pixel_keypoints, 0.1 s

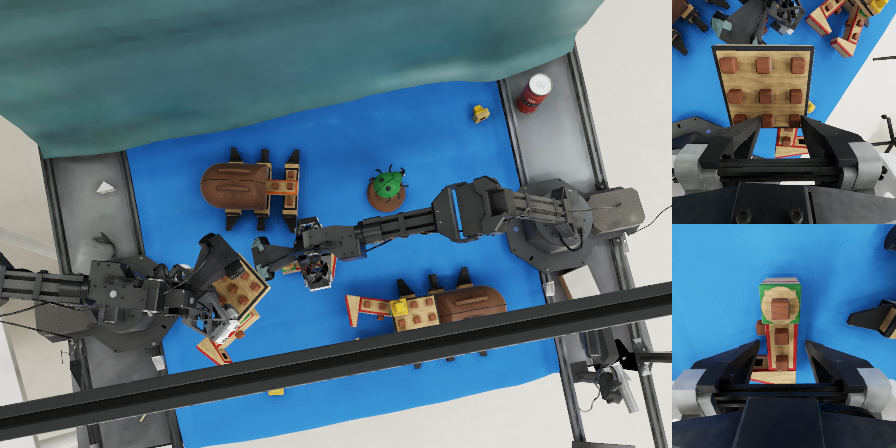R -45 79 1391, 0 20 98, -19 -96 20, 54. L -200 147 1123, 36 19 92, 67 63 -39, 45. Camera 1399, 0 -21 -98

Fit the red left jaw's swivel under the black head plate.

R477539490483579490476525491 L353615500394628508387617492
